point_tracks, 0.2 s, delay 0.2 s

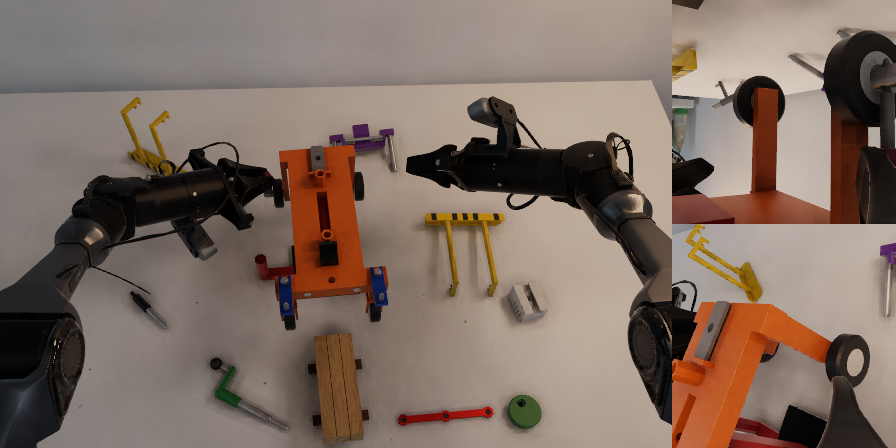R 119 -80 839, -78 -10 61, 61 3 79, 31. L -106 -62 869, 74 -20 64, -57 -69 45, 12. Camera 813, 0 -54 -84
0: (505.5, 169.2, 0.765)
1: (412.7, 163.7, 0.819)
2: (431.2, 167.6, 0.859)
10: (186.3, 194.9, 0.793)
11: (255.9, 172.8, 0.877)
12: (267.8, 187.8, 0.862)

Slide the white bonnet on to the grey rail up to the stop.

0: (523.1, 189.1, 0.746)
1: (431.5, 190.5, 0.816)
2: (456.9, 191.2, 0.854)
10: (175.6, 197.4, 0.782)
11: (245.0, 172.4, 0.869)
12: (261.0, 192.9, 0.850)
